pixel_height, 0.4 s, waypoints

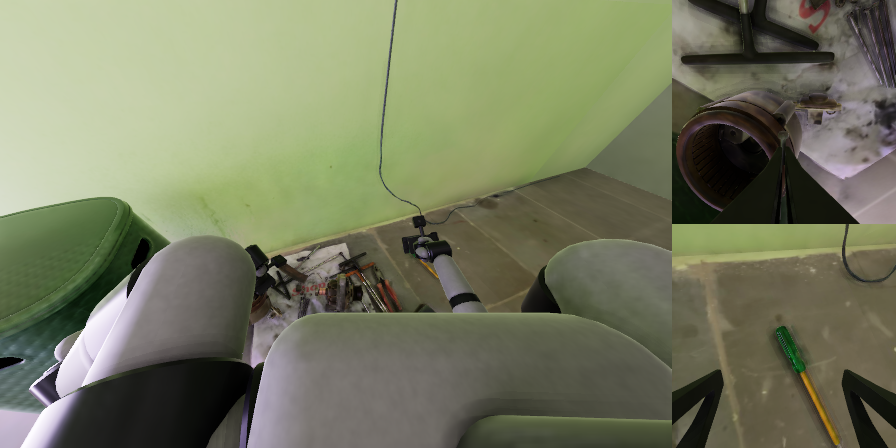R 345 630 519, 13 68 73, 98 -22 3, 89. L -266 667 317, -4 100 3, 78 5 -62, 2. Base. Camera 816, 0 71 70, 100 0 0

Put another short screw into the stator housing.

L243292131492524511498 B500500500
